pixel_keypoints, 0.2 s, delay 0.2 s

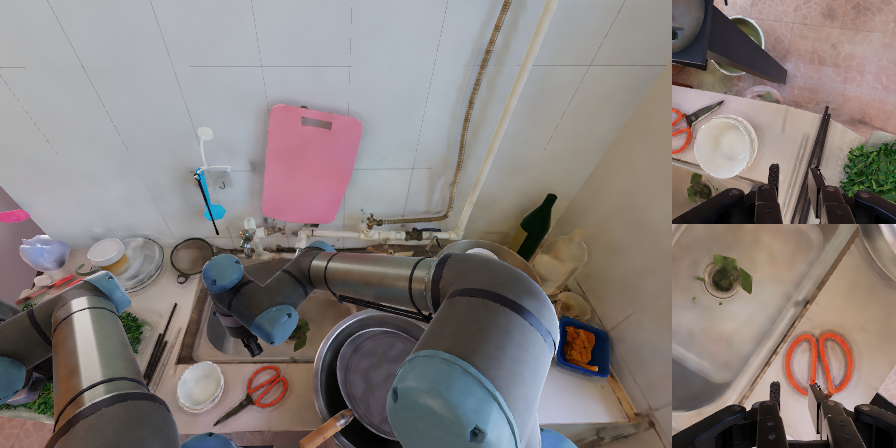R -211 307 865, 0 71 71, 57 58 -58, 25. L -500 326 728, 19 67 72, -97 25 2, 27. Camera 982, 0 -70 -72

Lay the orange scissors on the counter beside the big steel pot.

R407647498413674496419692501 L220698500254734500274728500
